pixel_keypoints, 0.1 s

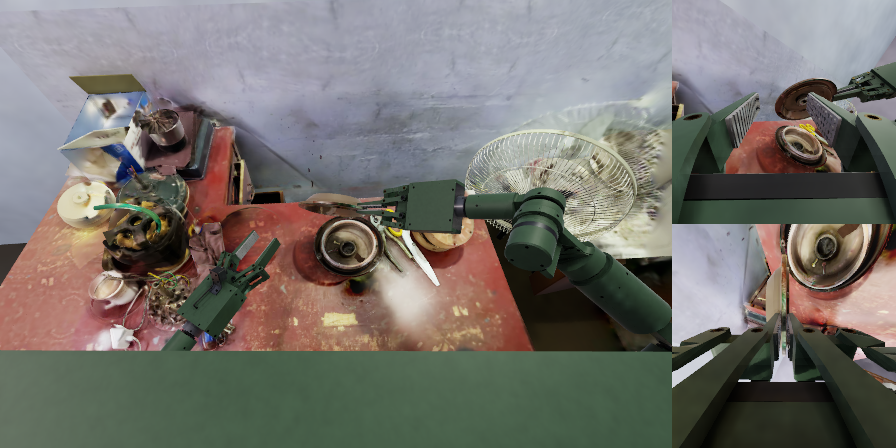R 65 -34 717, -71 -2 71, -12 99 -10, 7. L -159 36 706, 50 -73 45, 81 22 -54, 59. Base. Head 0 58. Camera 811, 0 -53 -85

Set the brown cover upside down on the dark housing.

R579489517532479507532492513 L392593499441533497415519502 E500499
